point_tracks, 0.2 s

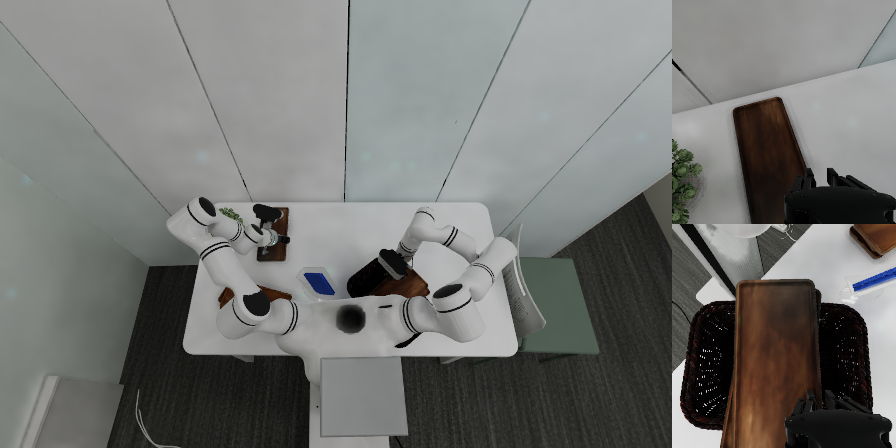R 192 179 1220, -15 58 80, -65 -67 36, 12. L -206 52 1332, 14 4 99, 96 26 -14, 17. Camera 1305, -2 -46 -89
0: (401.1, 258.0, 1.124)
1: (394.1, 278.6, 1.214)
2: (387.7, 271.9, 1.225)
10: (272.0, 237.6, 1.213)
11: (286.6, 238.7, 1.329)
12: (277.6, 236.3, 1.334)

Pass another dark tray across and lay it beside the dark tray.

0: (400.9, 258.0, 1.125)
1: (392.7, 277.2, 1.217)
2: (388.7, 273.0, 1.225)
10: (278.7, 235.4, 1.195)
11: (294.1, 237.2, 1.309)
12: (285.1, 233.9, 1.316)
